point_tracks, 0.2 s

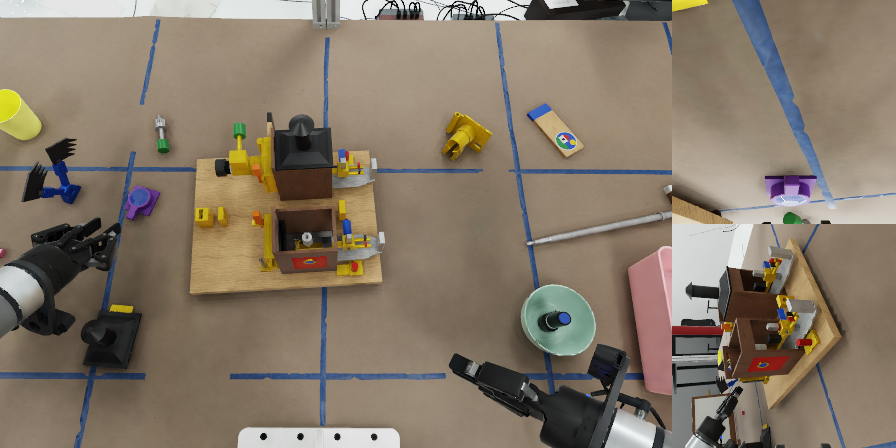R 172 195 592, -78 -29 56, 36 52 77, 27. L -410 7 768, 22 -48 85, -96 -28 9, 36. Camera 796, 1 -35 -94
0: (554.6, 413.6, 0.525)
1: (459.4, 361.9, 0.573)
2: (463.9, 371.2, 0.610)
10: (52.8, 265.4, 0.665)
11: (90.8, 223.4, 0.770)
12: (119.6, 232.1, 0.765)

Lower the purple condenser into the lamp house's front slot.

0: (554.7, 413.5, 0.525)
1: (459.4, 361.9, 0.574)
2: (464.0, 371.1, 0.610)
10: (74.4, 256.6, 0.708)
11: (107.8, 217.8, 0.813)
12: (135.2, 226.1, 0.808)
